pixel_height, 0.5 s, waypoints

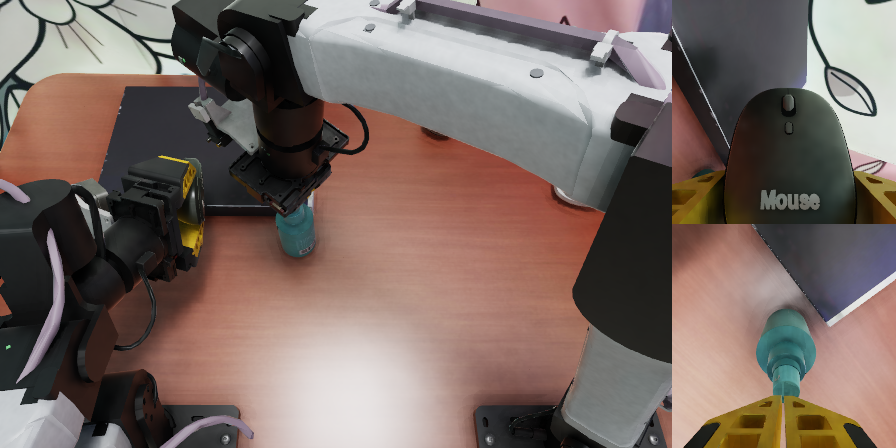R -53 448 269, -8 99 7, 62 0 78, 0. L -171 460 273, 32 44 84, 5 -89 44, 57. Camera 581, -1 89 46, 100 1 0

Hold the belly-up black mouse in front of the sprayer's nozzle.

R295165170502508503500 L169195116504520538494
